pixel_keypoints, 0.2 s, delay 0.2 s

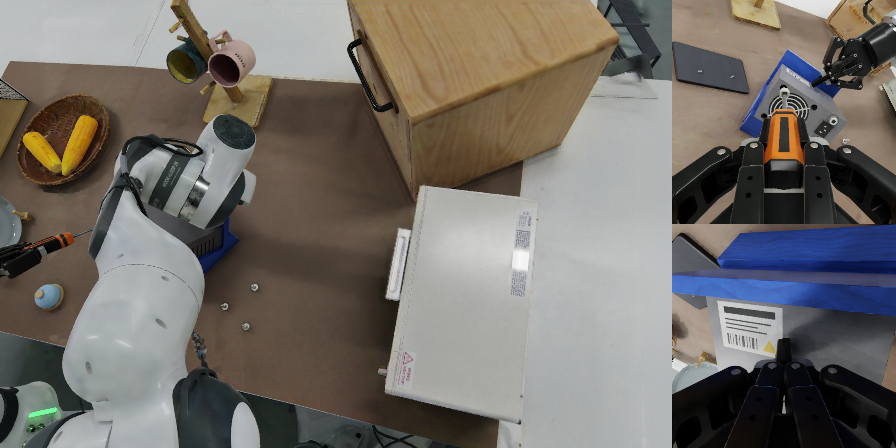R -324 -27 951, -49 34 80, 52 85 -5, 0. L -551 40 843, 69 -40 60, 70 17 -70, 25. Camera 924, -18 -35 -92

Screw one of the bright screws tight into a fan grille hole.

R364451508350479508353486509 L153574514224531522222530502
